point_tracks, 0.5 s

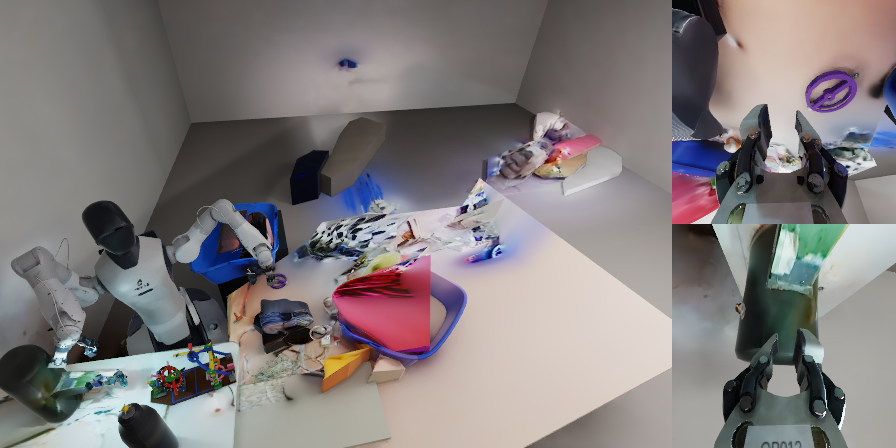R -1144 574 1382, -51 77 37, 36 59 -73, 21. L -385 347 2009, 7 79 61, -41 -53 74, 32. Camera 1658, 0 -78 -62
0: (63.7, 345.0, 1.337)
1: (58.8, 359.3, 1.397)
2: (56.4, 368.2, 1.367)
10: (267.6, 267.7, 1.936)
11: (270.4, 279.2, 2.029)
12: (272.7, 285.0, 1.990)

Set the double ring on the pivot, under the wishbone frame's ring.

0: (63.8, 345.0, 1.337)
1: (58.9, 359.2, 1.398)
2: (56.4, 368.4, 1.367)
10: (278.7, 267.9, 2.038)
11: (278.4, 278.5, 2.130)
12: (279.6, 284.7, 2.090)
